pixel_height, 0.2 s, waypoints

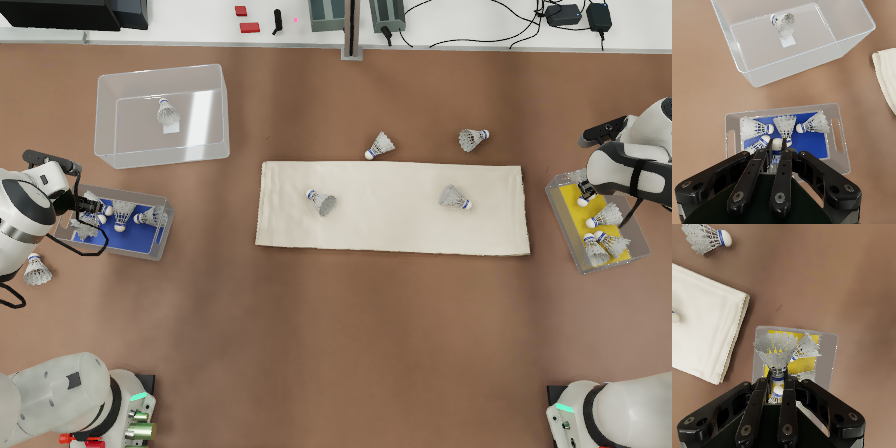R 603 1133 479, 0 100 0, 93 0 37, 20. L -591 1117 441, 19 96 22, 95 -13 -27, 18. Camera 1241, -1 94 33, 100 1 0

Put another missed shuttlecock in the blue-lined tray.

R589194100500500500480 L096208113500500500482
